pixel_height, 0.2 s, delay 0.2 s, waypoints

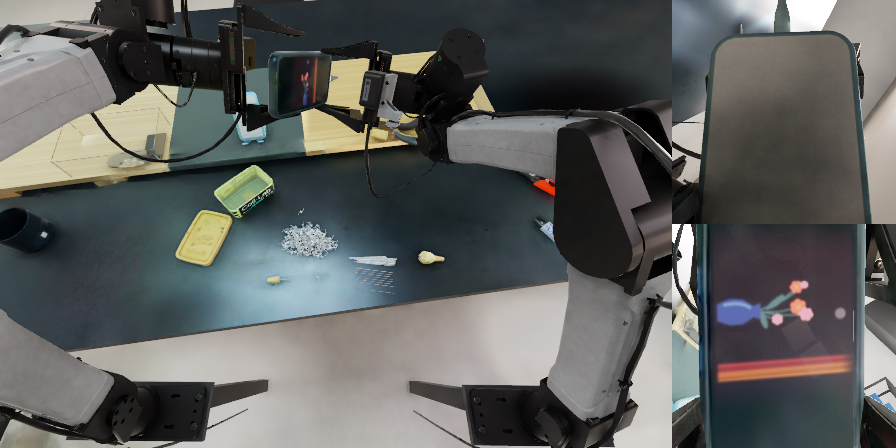R -17 311 400, -99 -10 9, 13 -86 49, 77. L -63 272 363, 97 23 12, 15 -87 48, 95. Camera 518, -1 90 44, 100 1 0

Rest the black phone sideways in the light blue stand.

R326076218502499502459 L285074248499500500501
